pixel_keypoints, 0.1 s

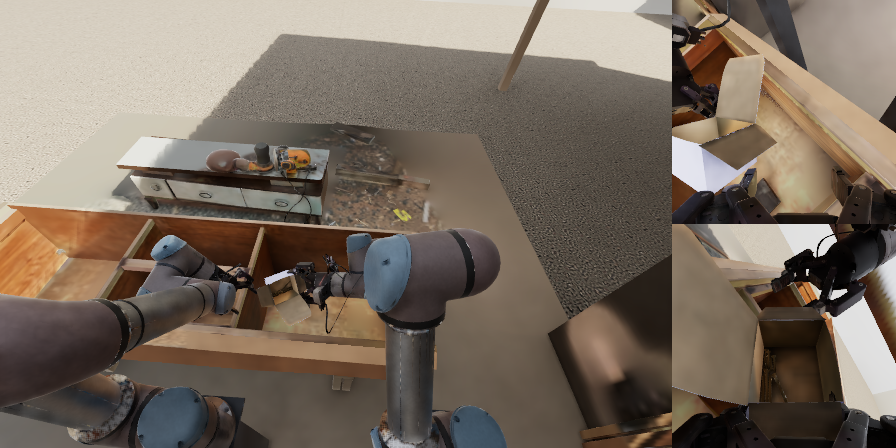R -152 201 1000, -88 6 48, -19 -96 -23, 77. L -291 252 937, 48 62 62, -64 73 -23, 78. Camera 1329, 3 -66 -75

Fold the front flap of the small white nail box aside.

R486589500459604499453570501 L389589494406632496425599493
